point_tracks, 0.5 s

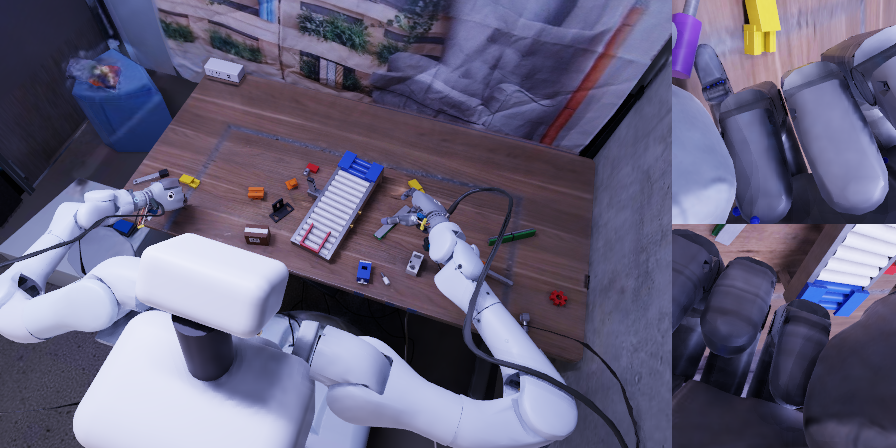R 160 -28 1190, -50 27 82, -57 61 -55, 88, tips -62 -114 240, -60 -219 239, -19 -135 144, 4 -133 146, 21 -137 140. L -518 -74 1417, -42 -26 87, 84 -47 27, 12, tips -76 156 213, -77 177 215, -35 142 114, -14 142 110, 7 145 107. Camera 1221, 0 -51 -86
0: (427.5, 199.2, 1.091)
1: (407.0, 201.5, 1.220)
2: (386.5, 225.9, 1.161)
3: (-0.062, -0.114, 0.240)
4: (-0.060, -0.219, 0.239)
5: (-0.019, -0.135, 0.144)
6: (0.004, -0.133, 0.146)
7: (0.021, -0.137, 0.140)
10: (174.5, 209.1, 1.312)
11: (175.2, 198.1, 1.421)
12: (165.7, 202.7, 1.413)
13: (-0.076, 0.156, 0.213)
14: (-0.077, 0.177, 0.215)
15: (-0.035, 0.142, 0.114)
16: (-0.014, 0.142, 0.110)
17: (0.007, 0.145, 0.107)

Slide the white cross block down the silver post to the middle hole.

0: (438.7, 222.3, 1.126)
1: (417.7, 220.8, 1.255)
2: (399.4, 248.2, 1.197)
10: (174.5, 209.2, 1.312)
11: (173.4, 199.1, 1.420)
12: (167.4, 201.9, 1.414)
